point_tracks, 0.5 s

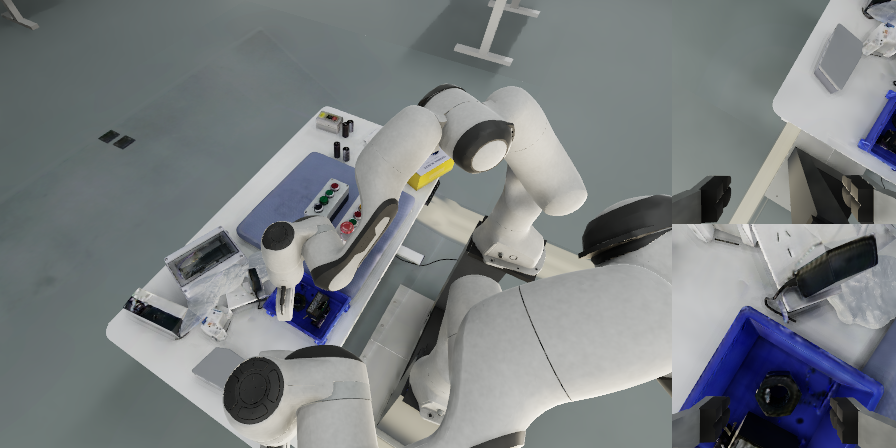R -127 184 986, -2 56 82, 2 -82 57, 68. L -91 347 627, 0 58 81, 1 -81 58, 76. Camera 995, 0 -58 -82
0: (285.7, 270.8, 0.887)
1: (288.2, 306.0, 0.961)
2: (291.2, 276.2, 1.011)
10: (274.3, 411.7, 0.529)
11: (286.5, 392.6, 0.655)
12: (281.3, 454.7, 0.599)

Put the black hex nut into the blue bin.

0: (285.5, 250.9, 0.814)
1: (289.3, 291.2, 0.887)
2: (292.5, 260.2, 0.938)
10: (274.3, 411.7, 0.529)
11: (286.5, 391.9, 0.655)
12: (281.3, 455.5, 0.598)
